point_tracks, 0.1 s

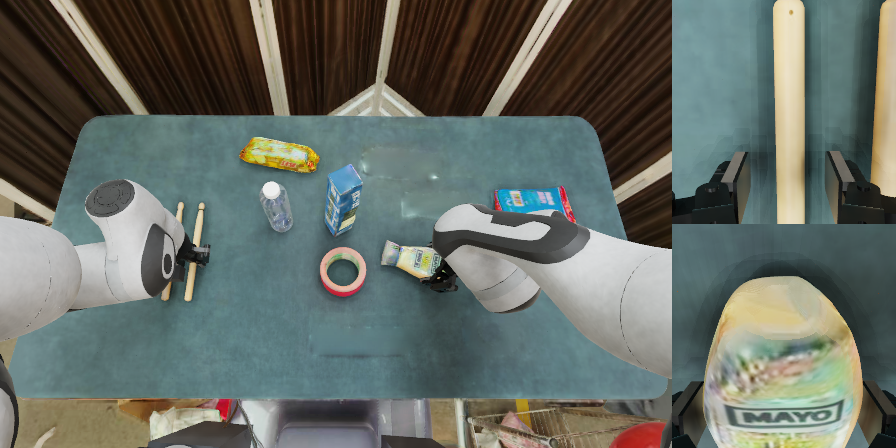R 211 89 846, -40 24 89, -25 90 -35, 72. L -328 84 844, 0 38 93, -100 -1 0, 38. Camera 847, 1 -37 -93
0: (466.8, 254.8, 0.739)
1: (432.6, 244.8, 0.862)
2: (425.9, 283.0, 0.829)
10: (168.9, 244.0, 0.733)
11: (177.9, 261.2, 0.844)
12: (203.7, 261.4, 0.844)

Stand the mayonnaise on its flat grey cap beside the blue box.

0: (472.6, 248.3, 0.709)
1: (434.5, 247.5, 0.825)
2: (430.5, 269.9, 0.805)
10: (155.7, 234.8, 0.681)
11: (167.1, 254.3, 0.792)
12: (194.7, 254.5, 0.792)
